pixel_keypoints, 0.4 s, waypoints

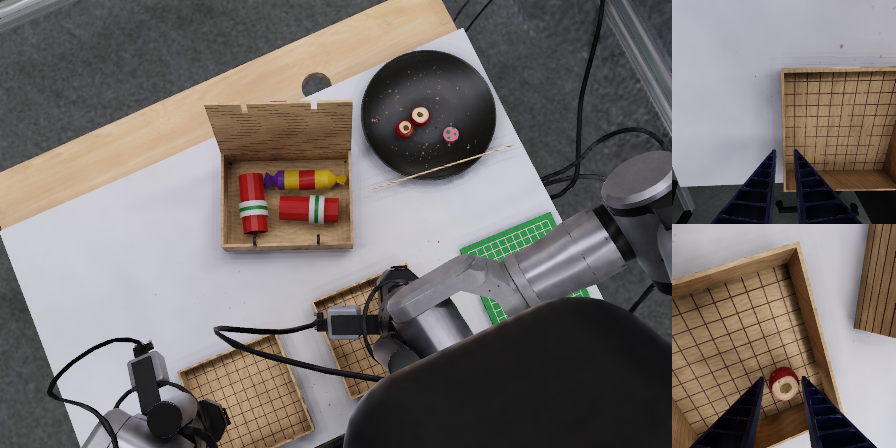R 77 117 1094, -19 1 98, -8 -100 0, 39. L -196 276 1027, -3 9 100, 92 -38 6, 19. Camera 1129, 0 -17 -99

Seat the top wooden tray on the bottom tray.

R580614450557636456553568455 L345819523372786520350800520
